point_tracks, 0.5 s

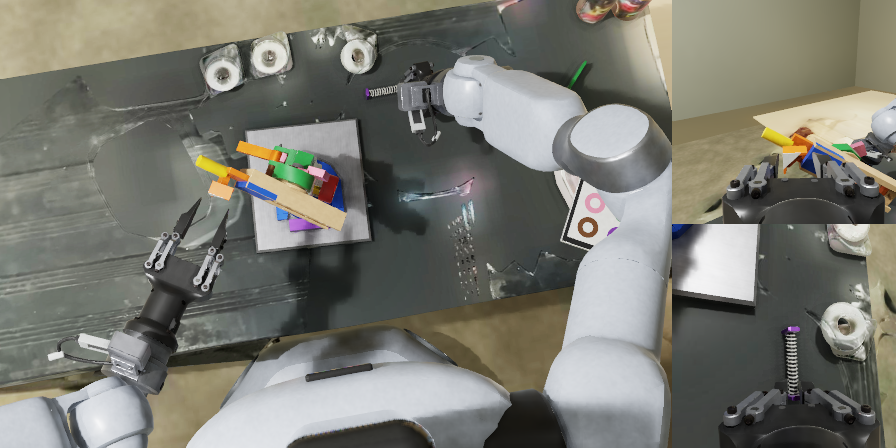R 116 -241 1542, -31 -18 93, -14 -96 -23, 12. L -163 -17 1137, 36 -86 37, 93 37 -5, 39. Camera 1500, 0 -16 -99
0: (428.6, 90.4, 1.430)
1: (402.1, 97.4, 1.546)
2: (399.9, 79.1, 1.539)
10: (172.3, 292.1, 1.092)
11: (232.2, 219.2, 1.135)
12: (191.0, 202.9, 1.138)

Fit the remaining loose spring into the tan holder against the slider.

0: (429.9, 87.7, 1.372)
1: (400.1, 91.8, 1.485)
2: (397.1, 80.5, 1.480)
10: (162.1, 305.5, 1.066)
11: (225.1, 233.2, 1.109)
12: (195.8, 219.8, 1.117)
